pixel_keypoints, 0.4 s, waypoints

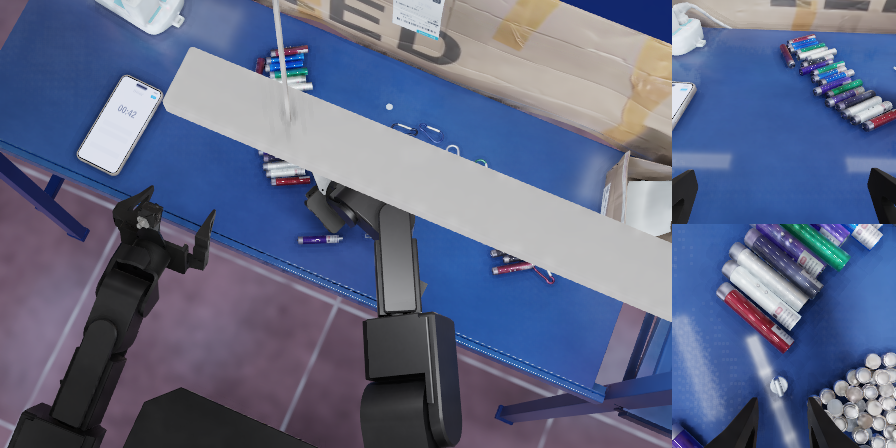R -17 -49 1401, -32 -8 94, 70 -69 18, 29. L -234 -28 1351, 35 -75 57, 93 36 -10, 99. Camera 1387, 1 -24 -97

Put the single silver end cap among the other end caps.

R510459517476469517495440516
